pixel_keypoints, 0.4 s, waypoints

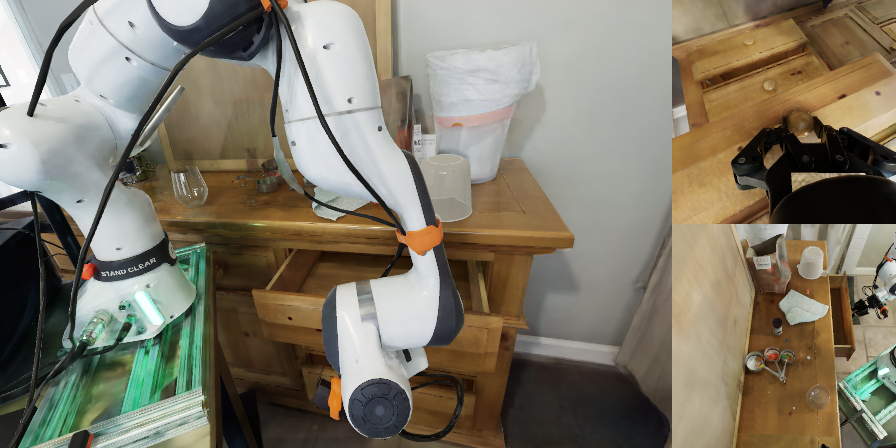R 61 241 696, 3 11 99, -91 -41 7, 47. Camera 352, -10 -88 -46

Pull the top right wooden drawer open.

R529706476532684482519675478
